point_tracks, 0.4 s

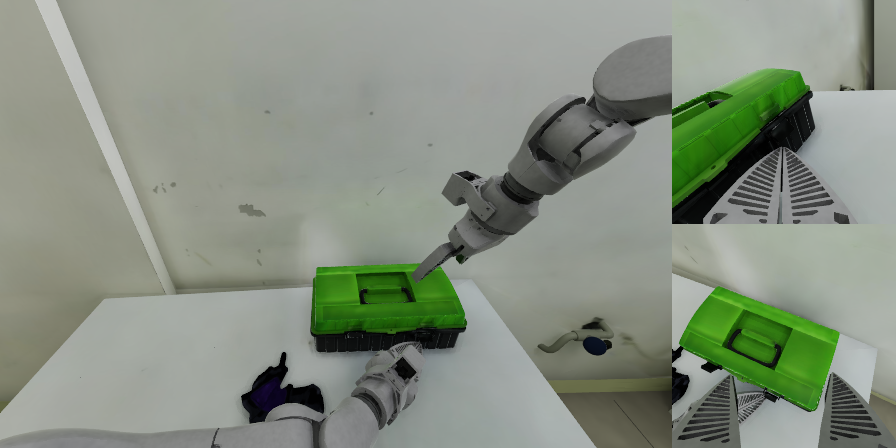R 224 95 587, -19 61 77, 89 -24 40, 118. L 190 294 643, 58 -5 81, 66 62 -43, 0. Base. Camera 626, -1 -86 -50
0: (471.1, 236.0, 0.495)
1: (414.8, 277.8, 0.560)
2: (461.6, 258.6, 0.615)
10: (396.1, 373.1, 0.545)
11: (419.5, 351.4, 0.639)
12: (412.9, 344.5, 0.647)
base: (0.000, 0.000, 0.000)

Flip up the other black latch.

0: (471.0, 236.0, 0.495)
1: (414.5, 277.8, 0.559)
2: (461.8, 258.4, 0.616)
10: (397.3, 370.9, 0.551)
11: (420.3, 349.6, 0.644)
12: (413.8, 342.8, 0.653)
